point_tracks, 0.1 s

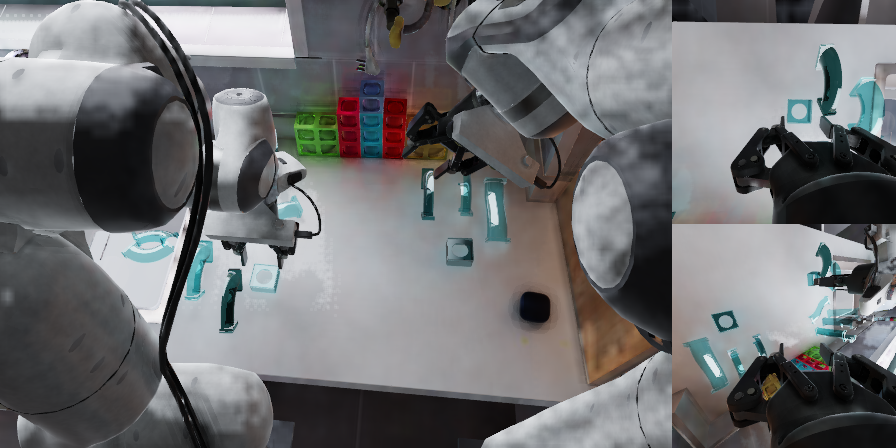R 143 -102 903, -52 41 75, -82 -50 -29, 64. L -134 69 991, 0 72 69, -99 -8 8, 63. Camera 1117, -6 -53 -84
0: (472.9, 123.2, 0.813)
1: (441.2, 175.9, 0.915)
2: (402.3, 149.3, 0.891)
10: (256.0, 213.6, 0.908)
11: (240.3, 259.8, 0.994)
12: (285.1, 263.9, 0.987)

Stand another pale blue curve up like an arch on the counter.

0: (472.9, 123.3, 0.812)
1: (441.2, 176.0, 0.915)
2: (402.2, 149.3, 0.890)
10: (233.9, 192.2, 0.888)
11: (221.5, 238.8, 0.980)
12: (265.1, 247.4, 0.964)
